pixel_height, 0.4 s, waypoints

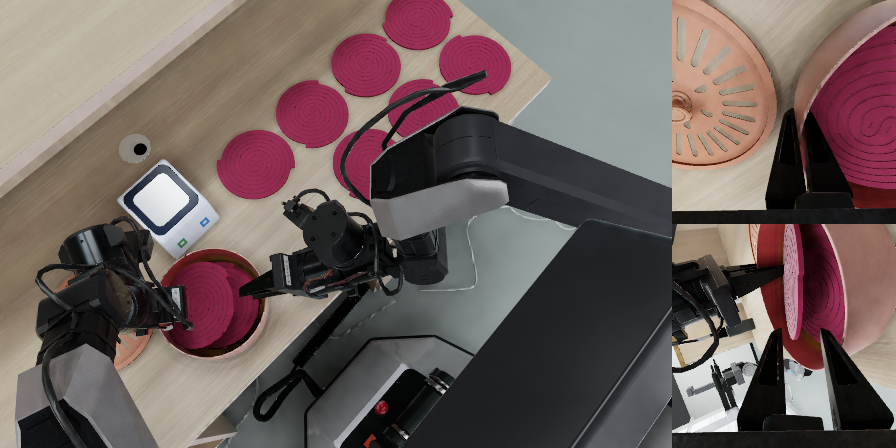R -113 776 160, -87 47 -13, 46 88 7, 26. L -253 823 141, 0 99 15, 99 -2 13, 2. Camera 856, 0 95 31, 100 0 0

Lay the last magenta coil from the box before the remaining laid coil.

R225296062500500500499 L161311030499499502498
